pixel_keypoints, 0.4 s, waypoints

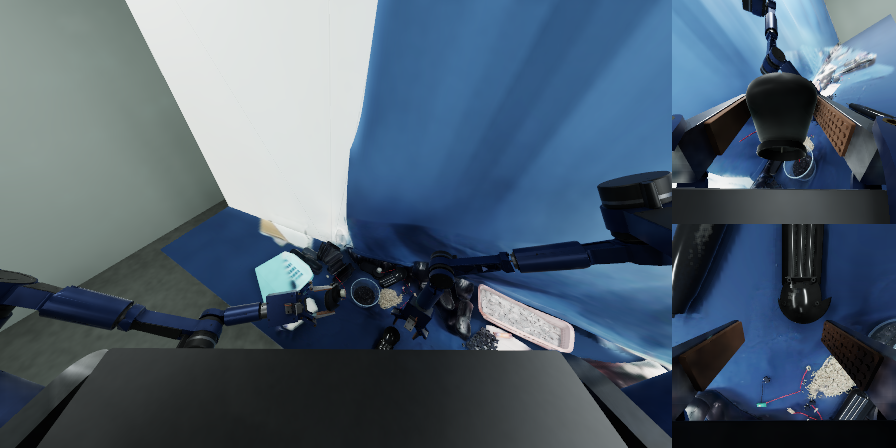R 265 413 734, -11 78 61, -77 -45 45, 74. L -15 225 561, 98 -10 15, 13 98 -15, 62. Base. Camera 896, 1 -71 -71

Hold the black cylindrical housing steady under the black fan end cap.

R572636490575672492551643499 L454623500497632501493593498
